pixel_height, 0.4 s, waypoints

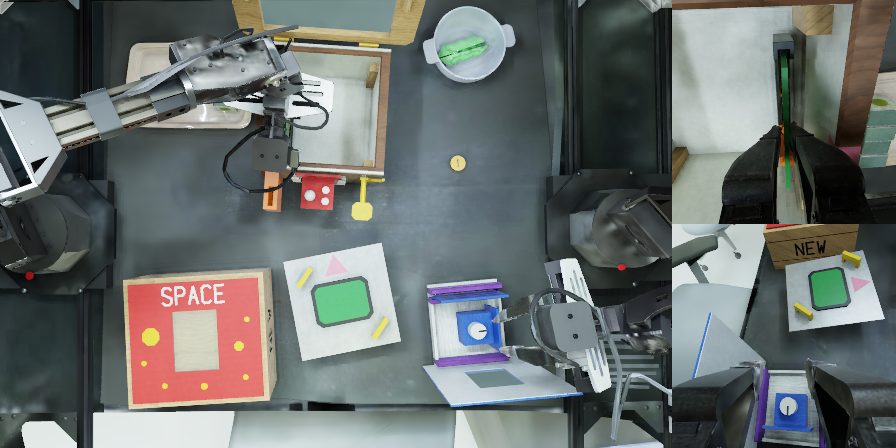R 232 651 -128, -66 71 -26, -15 21 97, 30. L -67 788 203, 1 100 -1, -100 1 7, 3. Camera 886, 2 100 3, 100 -2 0

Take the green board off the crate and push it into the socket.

R505334235500500500501 L286112089501500500497
